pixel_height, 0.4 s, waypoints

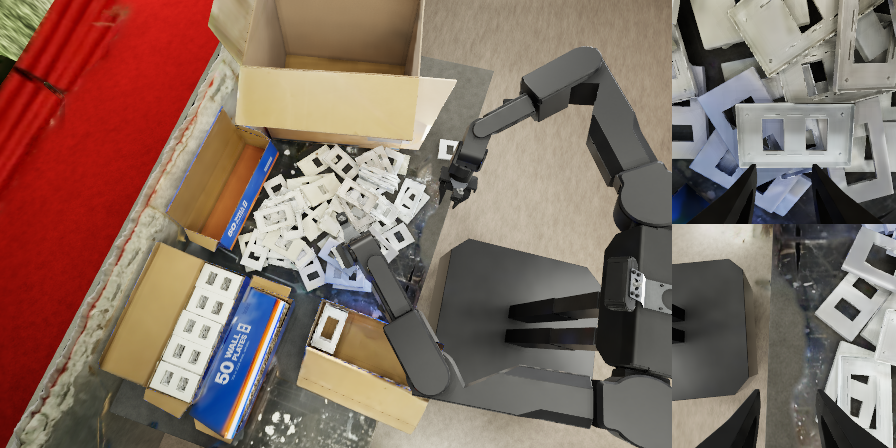R 308 1128 364, -19 82 -54, -94 1 34, 36. L 37 1153 235, -13 97 20, 88 2 48, 38. Camera 1263, -1 97 26, 100 1 0

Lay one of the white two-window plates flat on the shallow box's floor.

R447203134500500500499 L353247091501499499501
